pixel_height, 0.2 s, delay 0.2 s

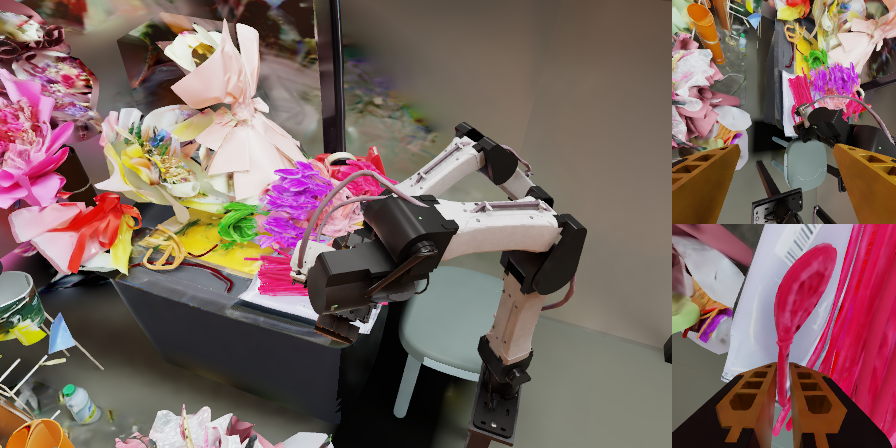R 35 889 697, -23 97 -3, -14 0 99, 9. L -5 612 509, -40 75 53, 32 -43 85, 94. Camera 931, -1 68 73, 100 1 0

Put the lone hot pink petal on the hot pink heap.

R362262121508488500491 L336289320500500500500
